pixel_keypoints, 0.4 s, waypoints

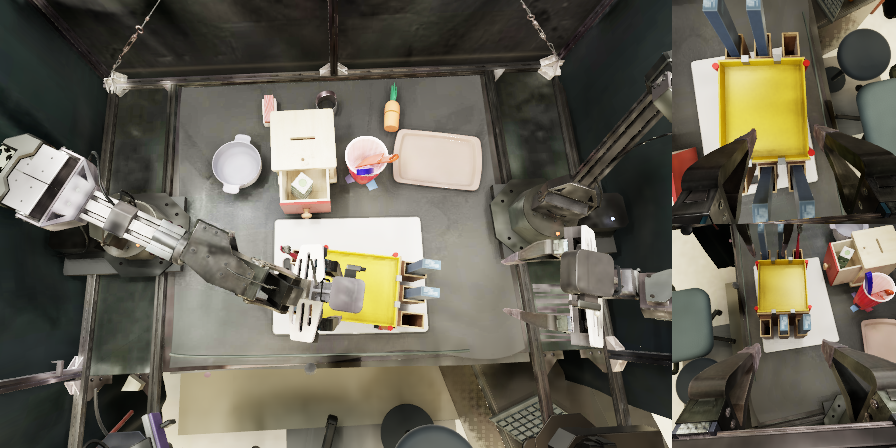R 257 91 563, -70 11 70, 10 -96 25, 64. L 5 133 689, 54 27 80, -10 96 -26, 59. Camera 925, 0 -25 -97

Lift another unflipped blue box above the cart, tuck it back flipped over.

R771593500674638499673548501 L514575581564626527567558527
